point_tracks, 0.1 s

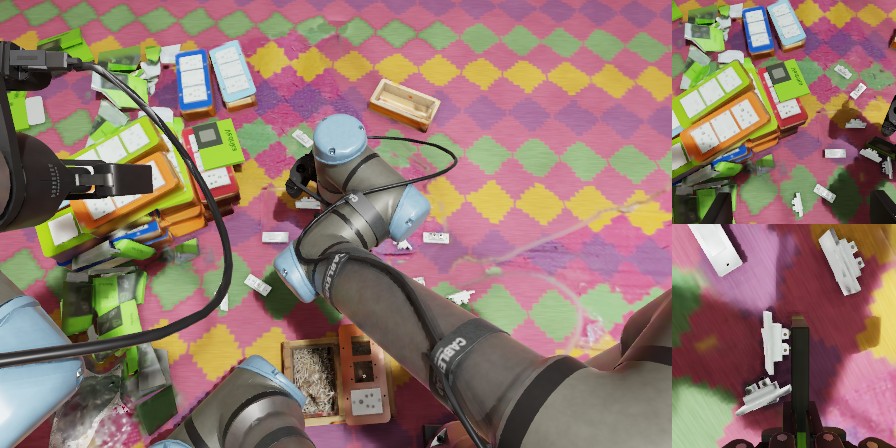R 9 5 848, 1 39 92, 48 -81 34, 9. L -251 -48 436, -2 -12 99, 100 -1 2, 87. Camera 874, 0 -39 -92
0: (340.7, 201.1, 0.738)
1: (337.1, 232.4, 0.843)
2: (343.8, 220.9, 0.853)
10: (15.5, 180.7, 0.317)
11: (151.8, 178.6, 0.437)
12: (50.2, 179.0, 0.435)

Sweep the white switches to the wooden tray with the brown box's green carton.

0: (328.7, 220.8, 0.721)
1: (327.8, 248.2, 0.829)
2: (332.2, 239.9, 0.835)
10: (15.6, 180.7, 0.317)
11: (151.8, 178.6, 0.437)
12: (50.2, 179.0, 0.435)
